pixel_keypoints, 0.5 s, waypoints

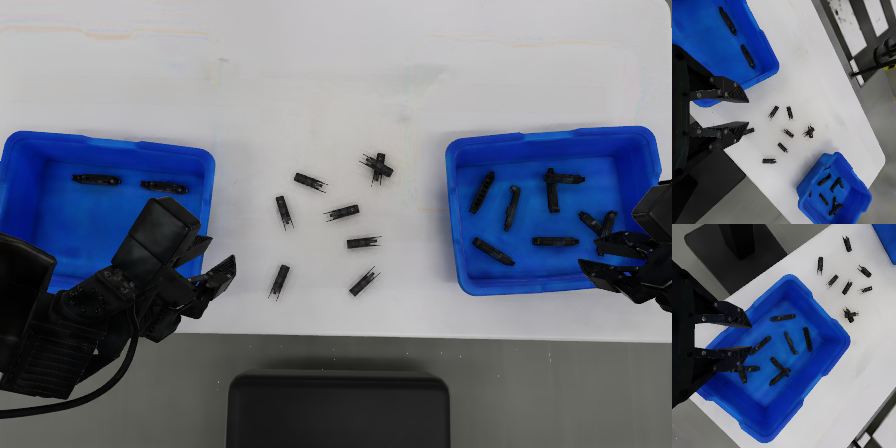R 358 45 725, -24 -7 97, 67 -74 11, 31. L -154 40 667, 29 -24 93, 79 61 -9, 32. Camera 851, 0 -14 -99

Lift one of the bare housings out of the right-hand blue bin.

R824530570747554555753508556 L343554552429553514416502517
